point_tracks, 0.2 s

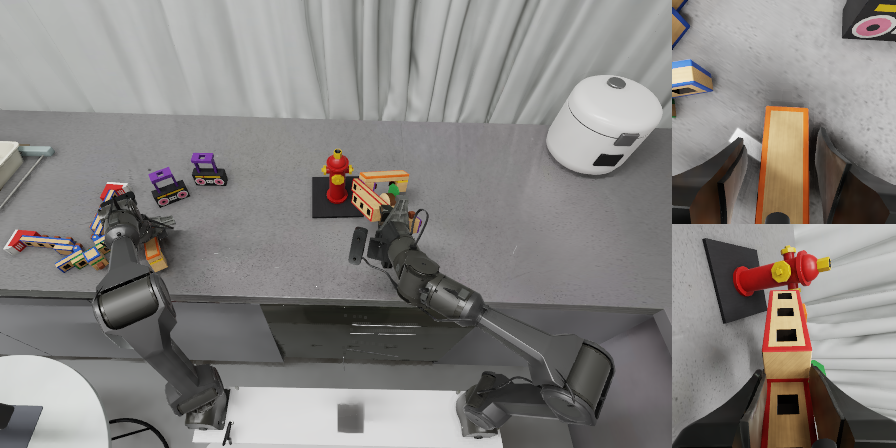R 103 -16 826, -14 -49 86, 12 -87 -48, 31. L -478 33 991, -21 21 95, 88 -38 28, 53. Camera 870, 0 -55 -83
0: (400.5, 246.8, 0.722)
1: (382.5, 226.7, 0.838)
2: (386.8, 205.6, 0.813)
10: (135.8, 227.5, 0.877)
11: (163.3, 231.5, 1.001)
12: (134.2, 242.8, 0.981)

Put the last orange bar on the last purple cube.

0: (400.5, 246.8, 0.722)
1: (383.8, 220.4, 0.830)
2: (385.5, 212.1, 0.821)
10: (135.8, 225.4, 0.882)
11: (162.7, 227.9, 1.008)
12: (133.6, 239.2, 0.987)
